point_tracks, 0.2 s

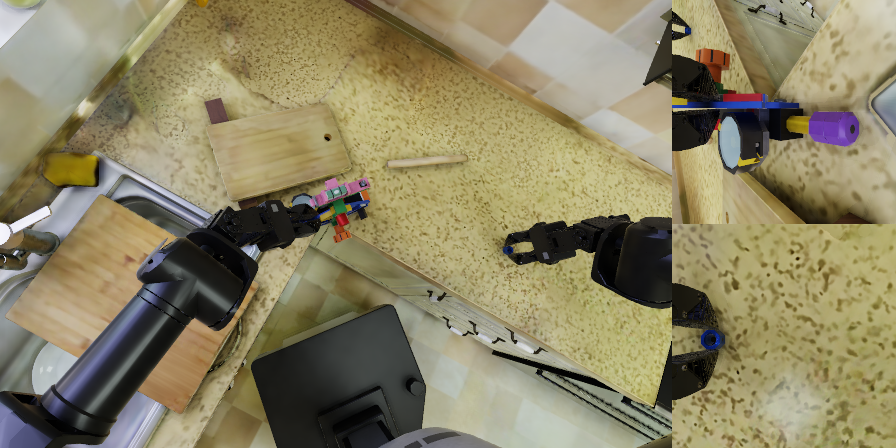R 438 65 857, -14 19 97, 23 96 -16, 20. L -43 -12 733, 54 -11 83, -38 -92 13, 6. Camera 799, 14 -19 -97
0: (545.5, 243.3, 0.740)
1: (507.8, 242.2, 0.860)
2: (512.7, 257.6, 0.854)
10: (277.9, 224.7, 0.634)
11: (313.9, 213.0, 0.735)
12: (318.3, 224.1, 0.732)

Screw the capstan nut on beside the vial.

0: (548.6, 240.5, 0.725)
1: (510.9, 243.6, 0.843)
2: (513.6, 251.4, 0.840)
10: (277.5, 225.8, 0.636)
11: (313.8, 215.4, 0.737)
12: (317.2, 223.9, 0.735)
